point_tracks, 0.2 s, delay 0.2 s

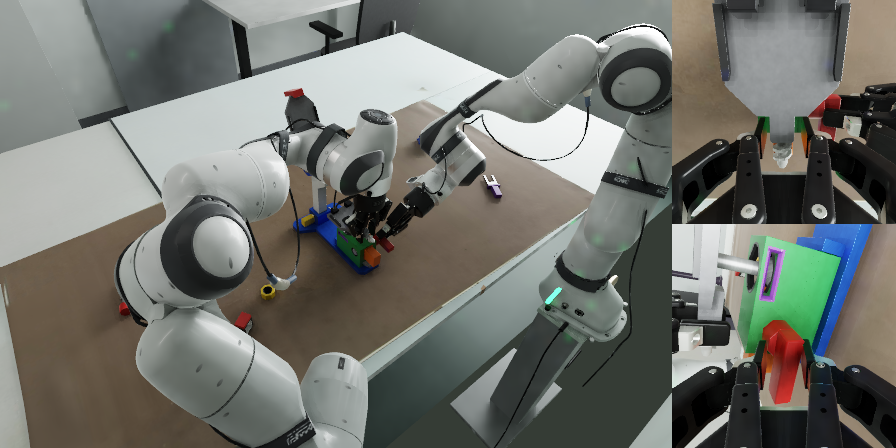R 123 32 1105, -74 66 -14, 15 36 92, 31. L 75 28 1043, -1 69 73, 80 -43 42, 37. Camera 868, 0 -71 -70
0: (413.7, 206.8, 1.121)
1: (381.3, 232.9, 1.081)
2: (382.2, 239.2, 1.128)
10: (369.1, 200.3, 0.955)
11: (374.2, 230.0, 1.055)
12: (356.8, 239.9, 1.031)

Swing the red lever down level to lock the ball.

0: (416.1, 204.9, 1.125)
1: (383.6, 230.5, 1.085)
2: (384.6, 237.1, 1.132)
10: (368.6, 196.7, 0.949)
11: (373.7, 226.8, 1.048)
12: (356.2, 236.8, 1.024)
